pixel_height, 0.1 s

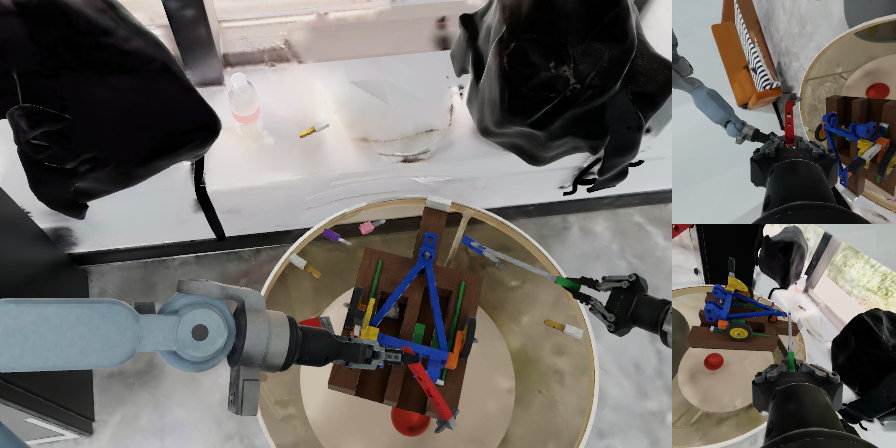R 366 1011 339, -53 66 53, 39 -36 84, 13. L 98 902 197, 89 45 -1, -43 86 28, 19. Camera 1232, 0 92 40, 100 0 0

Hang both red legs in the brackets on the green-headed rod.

R572304229505495498487 L409360331531516499481
